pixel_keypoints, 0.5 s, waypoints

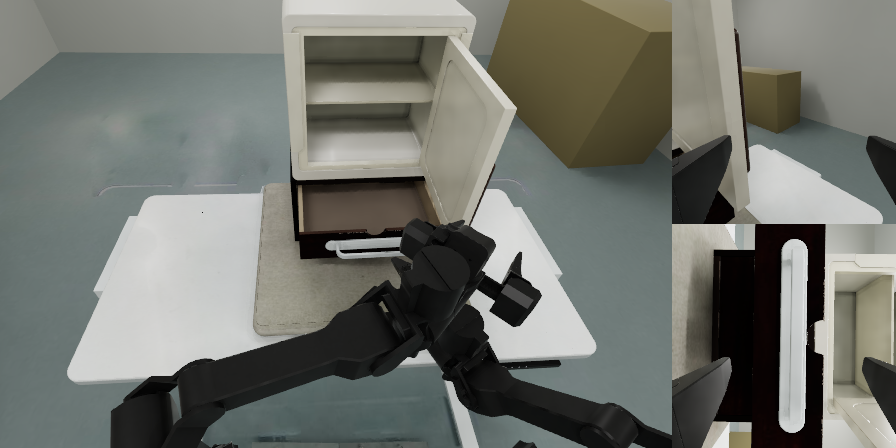R 115 104 715, -44 -63 64, 1 -71 -70, 84. L 220 26 527, 68 -51 53, 73 50 -46, 86. Camera 778, 3 -70 -71

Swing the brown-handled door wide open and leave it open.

done
